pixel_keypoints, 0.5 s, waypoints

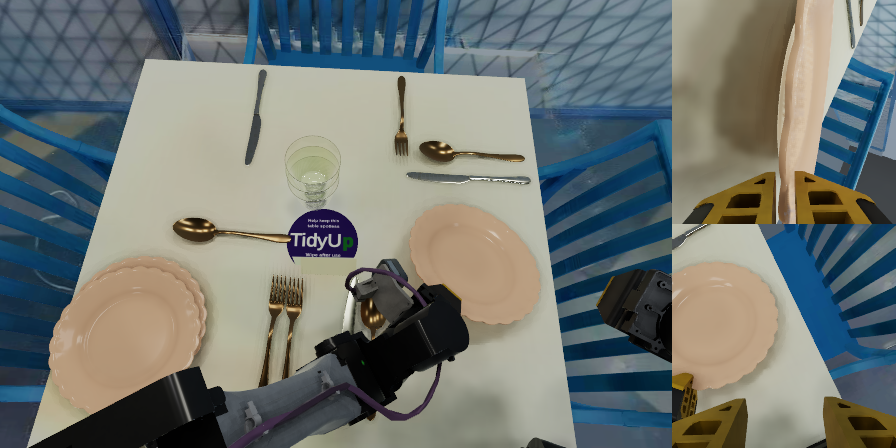R 316 88 447, 14 -2 99, 88 46 -11, 35. L 159 111 630, 58 -29 76, 40 -71 -58, 5. Camera 698, 0 -38 -92

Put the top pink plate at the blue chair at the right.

R874674503773604503827645502 L570670509609595504603607501
